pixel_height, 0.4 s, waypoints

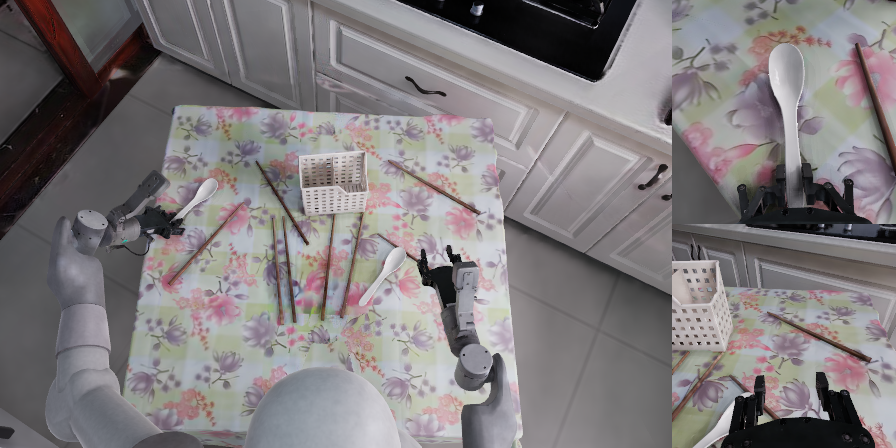R 220 1123 412, -14 27 95, 99 0 15, 49. L -378 1229 541, 44 76 48, 73 1 -68, 16. Camera 1243, 0 92 40, 100 -1 0

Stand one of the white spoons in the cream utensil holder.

R423253103493461471499 L198182148517531525484
